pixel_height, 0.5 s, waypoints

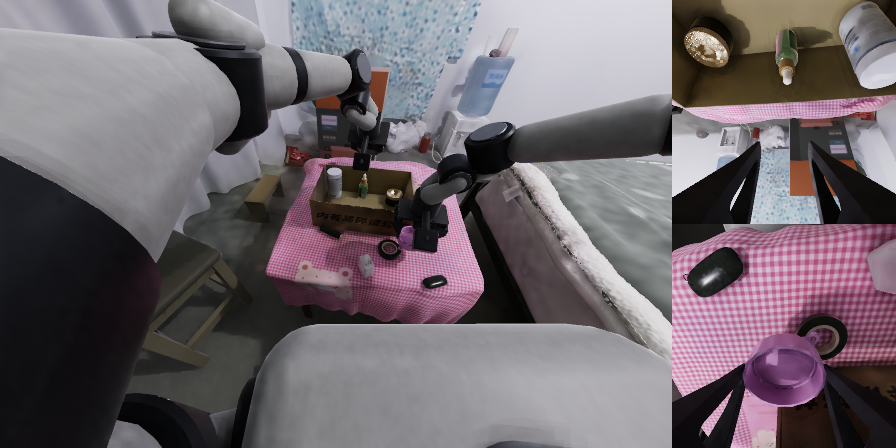R 190 387 331, 1 100 2, -97 0 24, 67. L 97 281 583, 15 83 53, -96 0 27, 43. Base. Camera 461, -1 72 70, 100 1 0

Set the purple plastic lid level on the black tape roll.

R400235072499494500460 L369151180500500500501
